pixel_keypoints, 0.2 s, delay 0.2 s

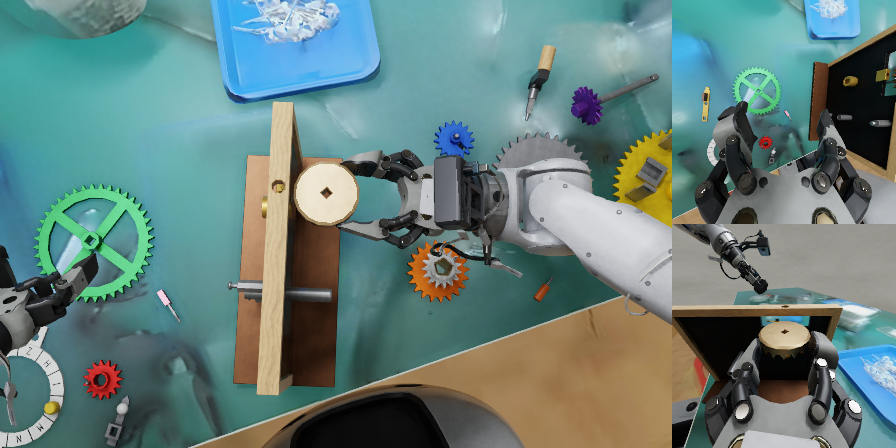R 10 -31 757, -99 -5 -12, 3 -99 17, 63. L -296 44 718, 17 -49 86, 97 -8 -24, 85. Camera 946, 0 -18 -98

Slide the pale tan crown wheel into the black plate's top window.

R605468501499487506500430497 L149670500264558499173567501
